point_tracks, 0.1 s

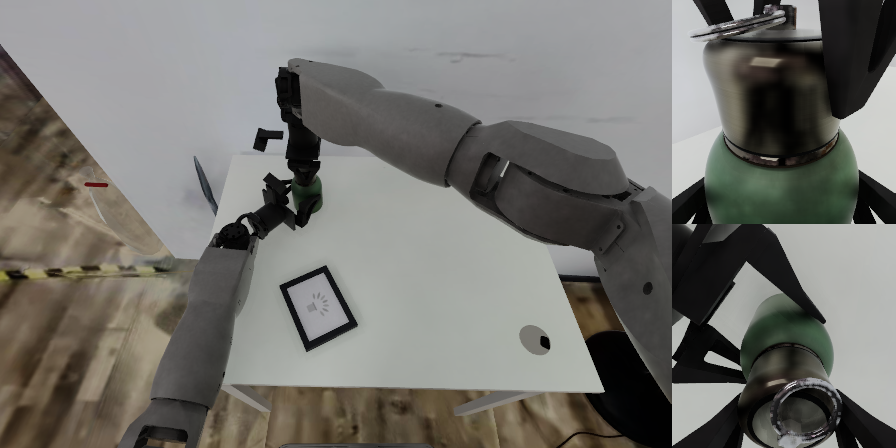R -66 -124 761, 0 56 83, 4 -83 56, 53. L -74 -83 815, 68 -57 46, 73 56 -38, 75. Camera 681, 0 -57 -82
0: (302.8, 128.1, 0.662)
1: (305.6, 182.0, 0.740)
2: (308.3, 158.7, 0.781)
10: (268.0, 217.9, 0.760)
11: (319.6, 200.6, 0.796)
12: (292.4, 180.4, 0.833)

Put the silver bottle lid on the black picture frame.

0: (302.9, 128.1, 0.662)
1: (308.2, 175.1, 0.752)
2: (305.8, 165.1, 0.770)
10: (267.7, 218.3, 0.760)
11: (313.4, 197.0, 0.805)
12: (298.1, 185.4, 0.826)
